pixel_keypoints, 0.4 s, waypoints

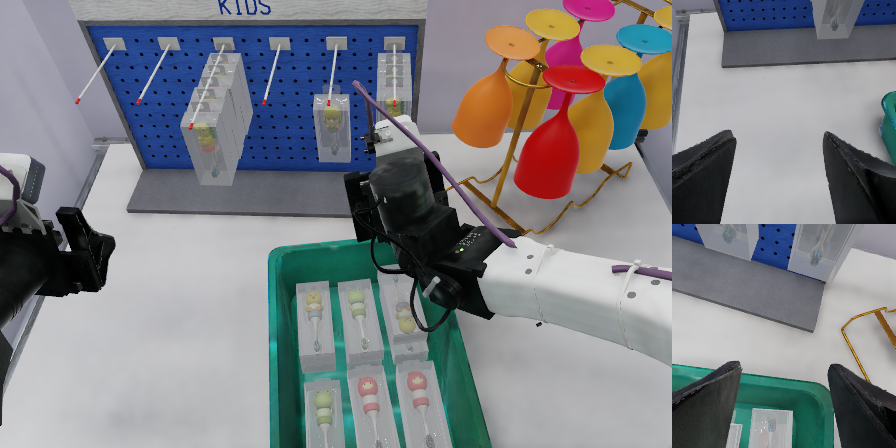R 78 -34 748, -12 -52 85, 97 -25 -1, 62. L -301 16 630, 14 -57 81, 99 6 -12, 66. Camera 751, -4 -65 -76

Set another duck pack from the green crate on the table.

R586530472533521494593496504 L182627500277524500213517499
